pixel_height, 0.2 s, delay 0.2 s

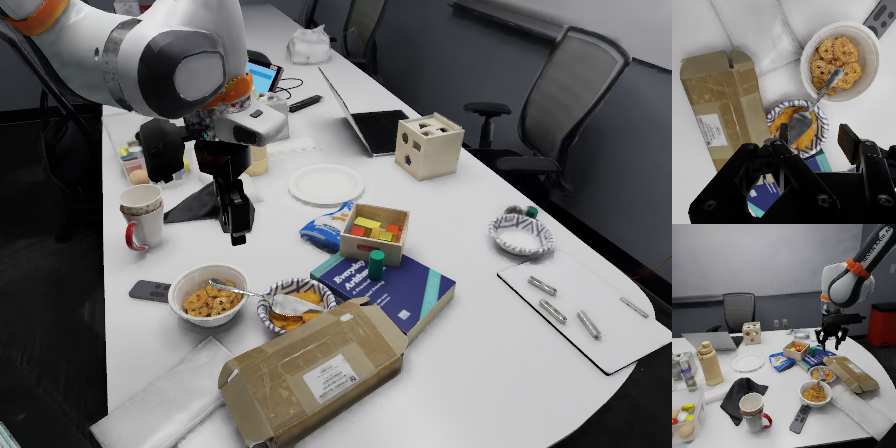R -148 410 534, -1 100 0, -40 0 91, 53. Camera 655, 2 59 80, 100 -3 0

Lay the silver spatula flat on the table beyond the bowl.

R235248188499527508495
